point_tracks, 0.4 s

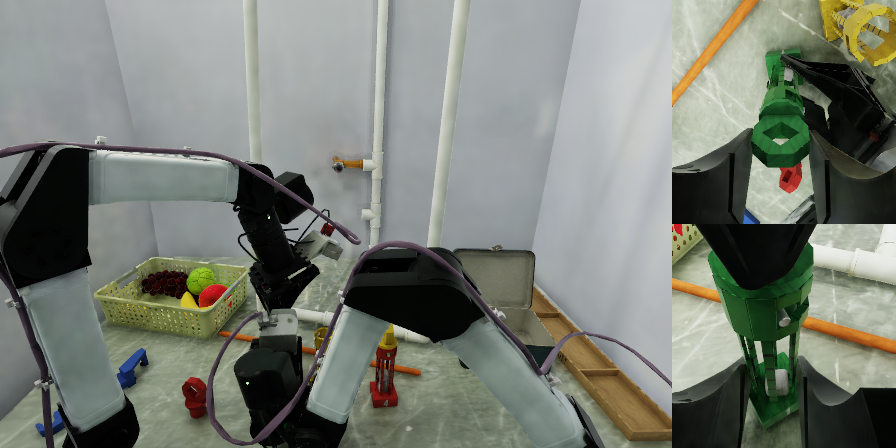R -103 254 691, -8 -30 95, 100 -2 7, 29. L -105 155 651, 26 84 49, 49 32 -81, 38. Camera 520, 0 -94 -35
0: (275.9, 408.7, 0.577)
1: (267.7, 359.8, 0.689)
2: (294.2, 358.4, 0.693)
10: (251.8, 258.1, 0.593)
11: (282.9, 320.3, 0.628)
12: (271.0, 303.6, 0.674)

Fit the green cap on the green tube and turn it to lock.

0: (275.4, 408.5, 0.576)
1: (268.2, 359.5, 0.689)
2: (292.2, 358.3, 0.692)
10: (252.3, 259.6, 0.595)
11: (284.6, 324.8, 0.621)
12: (271.0, 303.6, 0.681)
